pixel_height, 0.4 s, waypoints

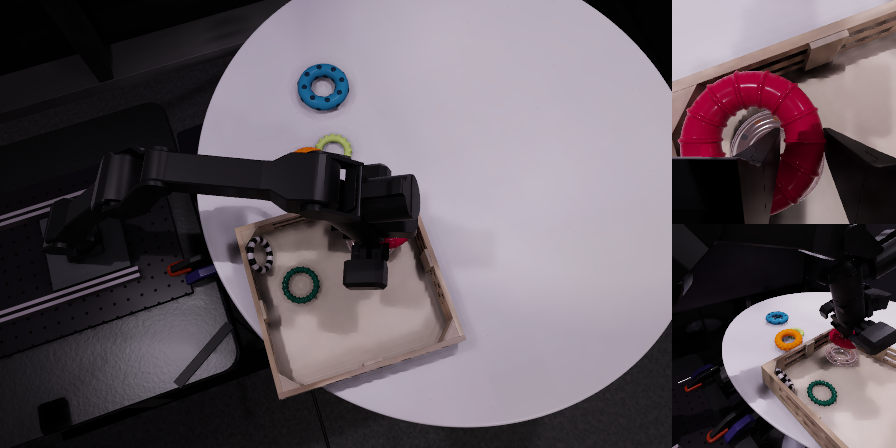R 78 835 240, 42 91 -2, -6 1 -100, 25. Camera 899, 0 95 30, 100 0 0

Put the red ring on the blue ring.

R365184096502481497475
